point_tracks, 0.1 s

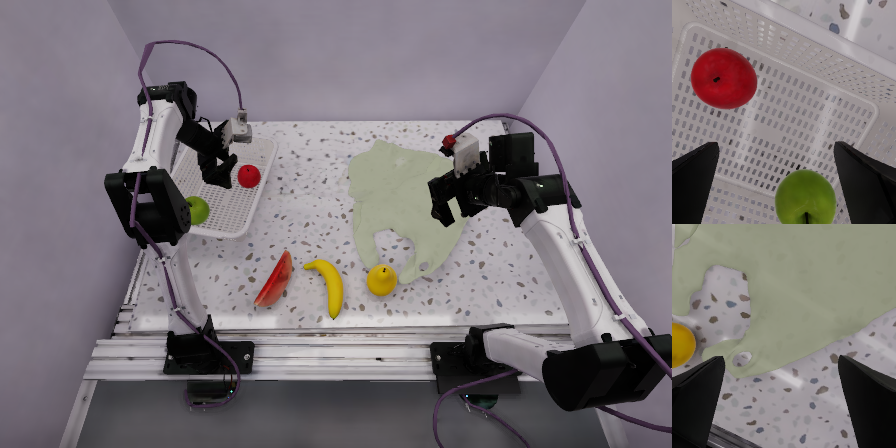R 253 -49 744, -31 -14 94, 84 -50 20, 87. L -284 -142 892, 51 33 79, 24 83 -50, 87. Camera 850, 0 -50 -87
0: (492.1, 206.9, 0.632)
1: (432.2, 213.7, 0.734)
2: (470.2, 190.2, 0.755)
10: (188.9, 146.7, 0.797)
11: (229.7, 185.7, 0.866)
12: (226.4, 155.1, 0.919)

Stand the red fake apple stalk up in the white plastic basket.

0: (492.1, 206.8, 0.631)
1: (432.3, 213.6, 0.733)
2: (470.2, 190.1, 0.755)
10: (188.8, 141.0, 0.763)
11: (218.9, 187.8, 0.843)
12: (221.7, 153.4, 0.891)
